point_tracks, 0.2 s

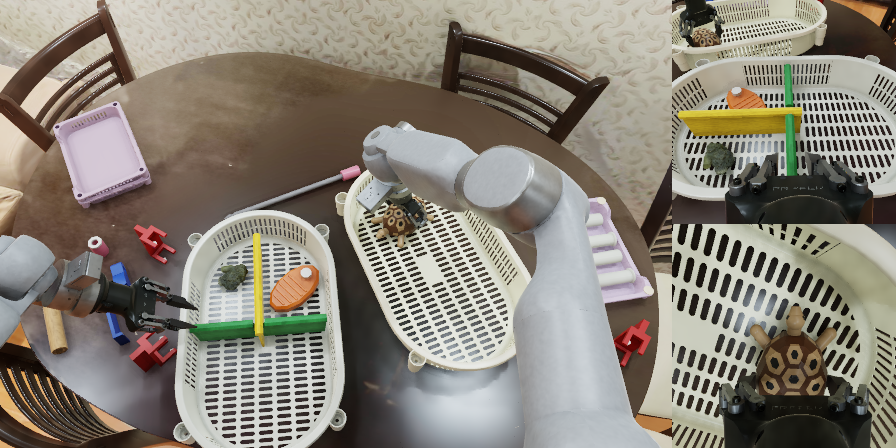R 155 -16 1195, 19 36 91, -69 -61 38, 80. L -260 168 951, 69 32 64, 9 85 -52, 33. Camera 1026, 0 -53 -85
0: (400.1, 195.7, 1.085)
1: (420.9, 230.8, 1.176)
2: (388.3, 203.9, 1.214)
10: (129.5, 301.7, 0.873)
11: (191.4, 330.8, 0.937)
12: (193.1, 303.3, 0.964)

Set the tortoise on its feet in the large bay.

0: (400.6, 191.6, 1.072)
1: (414.7, 221.8, 1.170)
2: (395.0, 205.7, 1.193)
10: (129.7, 301.6, 0.873)
11: (191.6, 330.8, 0.937)
12: (193.2, 303.3, 0.964)
